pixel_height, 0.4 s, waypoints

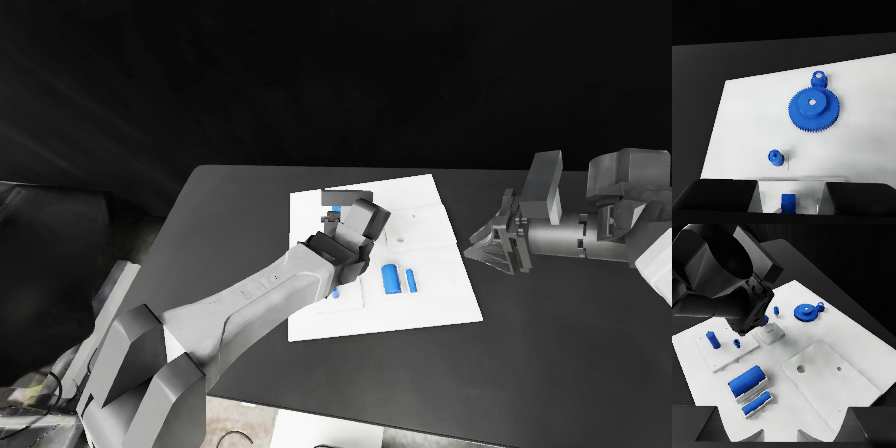R 180 444 227, -75 51 43, 53 6 85, 28. L -66 561 310, -20 63 75, 97 22 7, 9. Camera 598, -10 83 55, 99 12 0

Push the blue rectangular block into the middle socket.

R475248153500500500501 L338247028500500499491
